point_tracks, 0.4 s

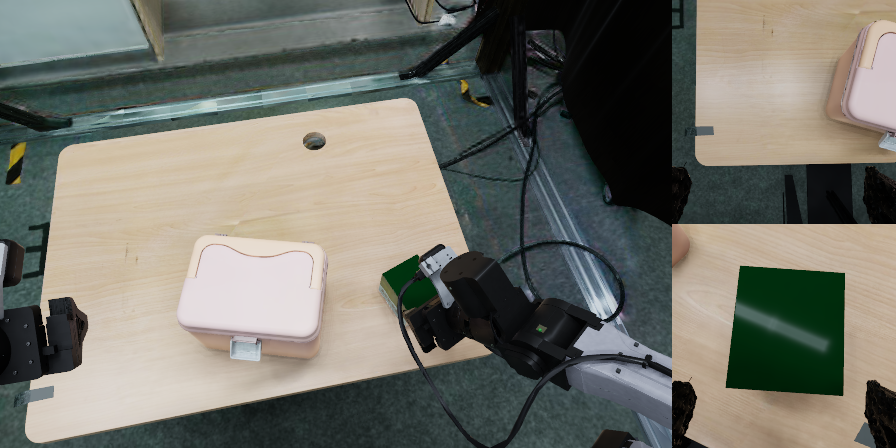R 151 123 740, -32 -3 95, 83 -50 26, 93. L -321 114 498, -7 1 100, 99 -14 7, 94. Camera 810, 0 -48 -88
0: (476.9, 317.9, 0.626)
1: (403.2, 321.0, 0.725)
2: (458.1, 282.3, 0.755)
10: (-49.7, 362.4, 0.378)
11: (89.8, 322.1, 0.502)
12: (-20.8, 339.4, 0.493)

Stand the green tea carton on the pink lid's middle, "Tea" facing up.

0: (484.1, 321.5, 0.618)
1: (408.0, 321.0, 0.718)
2: (466.0, 284.4, 0.747)
10: (-49.7, 362.5, 0.378)
11: (89.8, 322.2, 0.502)
12: (-20.8, 339.4, 0.493)
